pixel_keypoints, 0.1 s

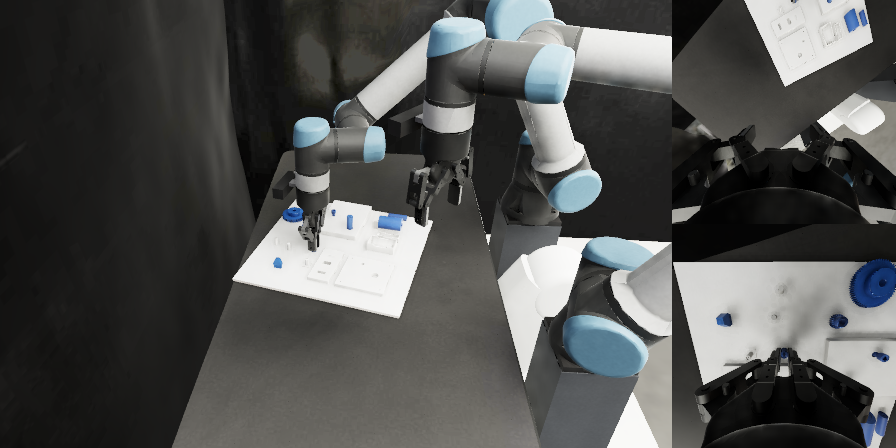R -53 42 1287, 0 84 54, 32 -51 80, 11. L 171 -23 902, 2 84 55, 70 -40 59, 85. Camera 771, 0 -84 -55

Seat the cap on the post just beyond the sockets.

R476457495476525498479518492 L608382500
